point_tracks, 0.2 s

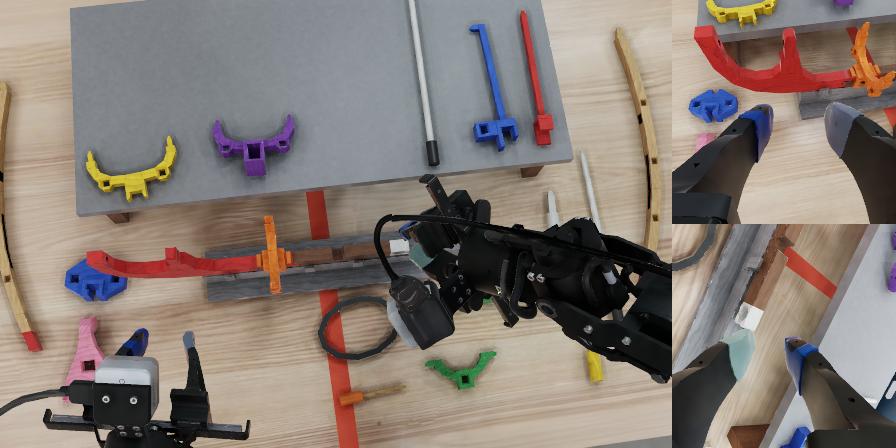R 74 17 747, -51 -11 85, -50 -77 -40, 23. L -150 100 692, 5 -76 65, 100 6 -2, 34. Camera 824, 0 -26 -97
0: (500.6, 260.6, 0.644)
1: (424.2, 258.8, 0.755)
2: (403.4, 225.0, 0.738)
10: (136.4, 467.4, 0.614)
11: (196.1, 339.0, 0.692)
12: (135.9, 335.5, 0.693)

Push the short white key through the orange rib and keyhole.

0: (528.8, 251.2, 0.652)
1: (456.8, 246.0, 0.766)
2: (432.4, 217.4, 0.748)
10: (136.6, 467.4, 0.614)
11: (196.9, 339.2, 0.692)
12: (135.6, 335.6, 0.693)
